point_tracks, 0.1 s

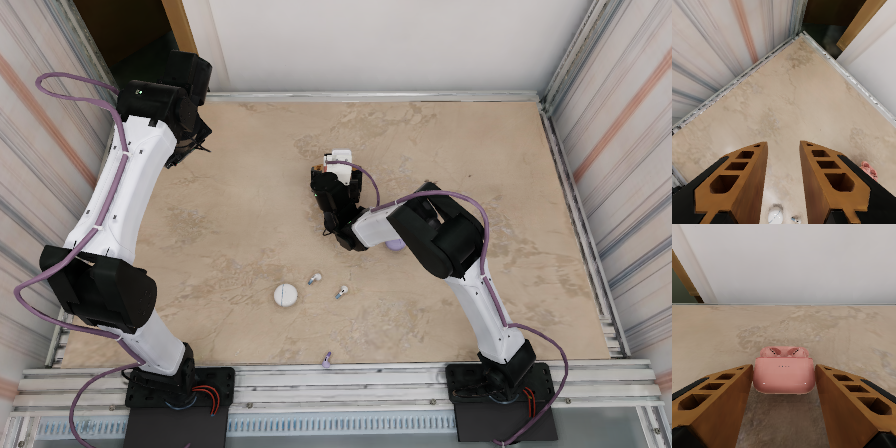R 1 -130 1105, -1 -68 73, 100 0 1, 60. L -294 -141 848, -38 3 92, 66 -69 30, 27. Camera 950, 1 -50 -87
0: (337.2, 201.9, 1.017)
1: (319.5, 168.8, 1.104)
2: (353.5, 168.7, 1.105)
10: (177.7, 131.8, 0.737)
11: (183.1, 137.8, 0.855)
12: (163.2, 154.5, 0.841)

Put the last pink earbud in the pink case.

0: (337.1, 205.0, 1.020)
1: (328.5, 175.5, 1.114)
2: (344.6, 175.3, 1.115)
10: (177.7, 131.9, 0.737)
11: (183.0, 137.8, 0.855)
12: (163.3, 154.4, 0.841)
